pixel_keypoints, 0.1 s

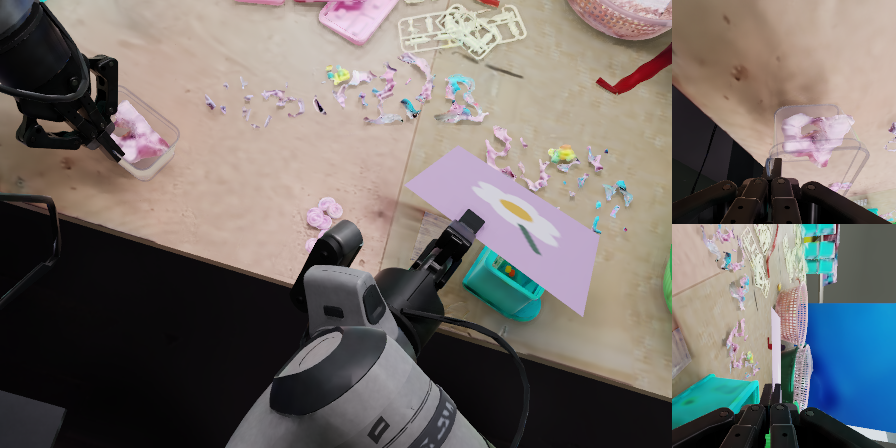R 135 1 808, 57 -58 58, 28 -52 -80, 3. L -243 -81 854, 40 62 68, 61 -73 30, 2. Camera 861, 15 -36 -92

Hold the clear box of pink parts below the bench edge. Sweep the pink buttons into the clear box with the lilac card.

R573615500629512500636498504 L204266498282381498271398500
